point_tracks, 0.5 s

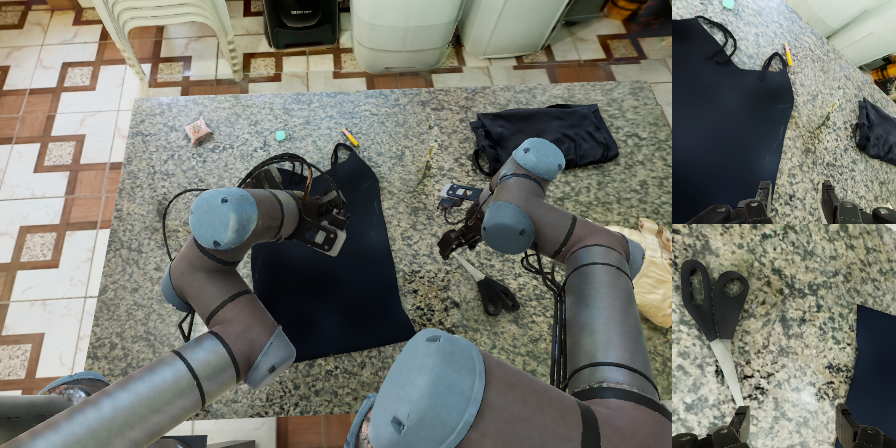R 263 56 949, -21 52 83, -88 26 -39, 70. L -13 -21 816, 44 -4 90, 77 -50 -40, 44. Camera 1000, 0 -42 -91
0: (483.5, 220.7, 0.850)
1: (472.0, 244.0, 0.967)
2: (440.1, 255.6, 0.932)
10: (295.9, 214.2, 0.709)
11: (342.4, 203.8, 0.804)
12: (316.5, 221.4, 0.829)

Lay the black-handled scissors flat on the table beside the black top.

0: (513.0, 247.4, 0.852)
1: (508.5, 257.4, 0.971)
2: (477.0, 277.6, 0.952)
10: (295.9, 214.3, 0.709)
11: (342.5, 203.8, 0.804)
12: (316.5, 221.4, 0.829)
